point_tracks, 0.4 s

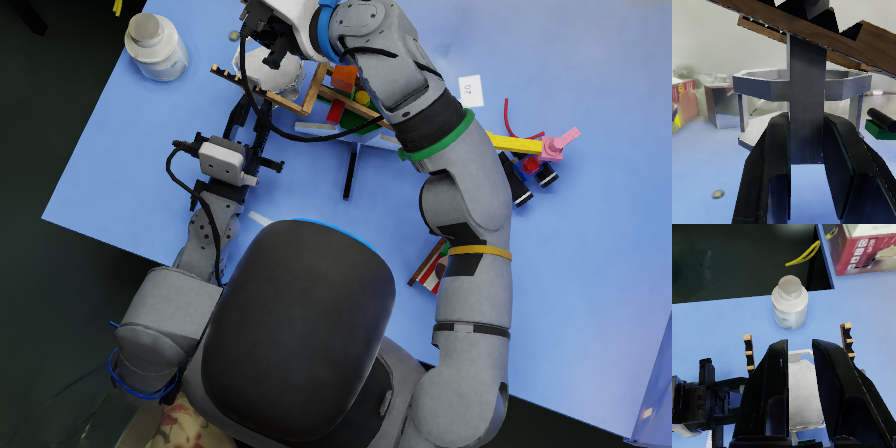R -83 -208 795, -72 -23 65, 45 -87 20, 14. L -93 -153 917, 33 -94 -5, 94 33 -7, 16. Camera 1008, 0 -22 -98
0: (339.8, 31.2, 0.717)
1: (248.7, 37.6, 0.792)
2: (263.9, 11.0, 0.798)
10: (226.8, 191.3, 0.923)
11: (272.9, 101.9, 0.916)
12: (245.1, 92.4, 0.918)

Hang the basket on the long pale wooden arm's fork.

0: (340.0, 31.2, 0.717)
1: (248.9, 37.5, 0.792)
2: (264.1, 11.1, 0.798)
10: (229.0, 192.1, 0.926)
11: (269.0, 101.0, 0.920)
12: (253.6, 95.7, 0.921)
